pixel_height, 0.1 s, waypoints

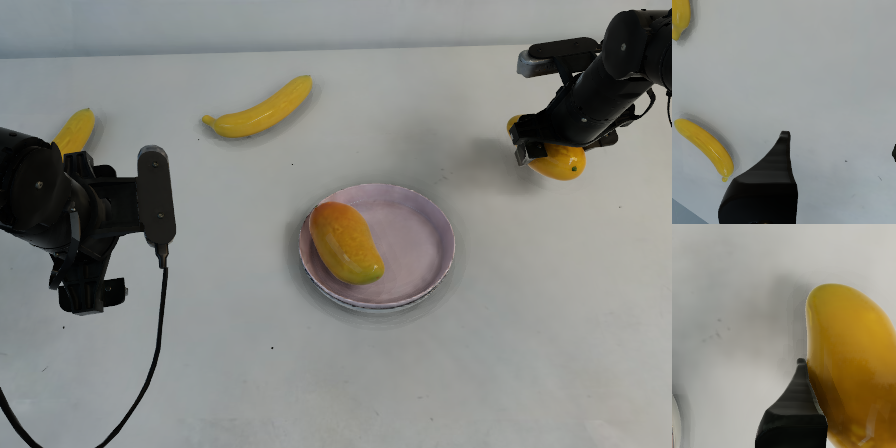R 249 513 522, -11 93 35, 98 3 21, 61. L -242 448 334, -7 91 40, 15 41 -90, 80. Camera 564, -3 78 62, 100 4 0

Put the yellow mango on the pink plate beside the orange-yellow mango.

R534154058502503498459 L112249116500500500499
